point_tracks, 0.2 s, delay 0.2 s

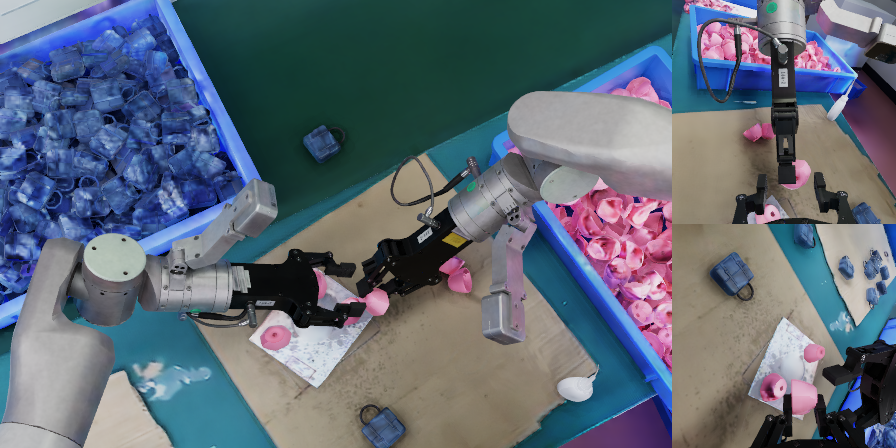R 46 73 948, -67 57 48, -71 -32 -62, 21. L 10 73 931, 93 6 37, 20 76 -62, 46. Camera 1011, 0 -32 -95
0: (454.7, 228.9, 0.891)
1: (388.3, 293.4, 0.961)
2: (363.9, 283.5, 0.935)
10: (240.9, 286.1, 0.887)
11: (351.6, 313.9, 0.911)
12: (339.5, 265.7, 0.952)

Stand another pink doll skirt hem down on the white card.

0: (454.6, 228.8, 0.892)
1: (384.9, 292.0, 0.958)
2: (367.4, 284.9, 0.940)
10: (253.9, 290.7, 0.894)
11: (363.1, 321.1, 0.916)
12: (351.2, 272.5, 0.959)
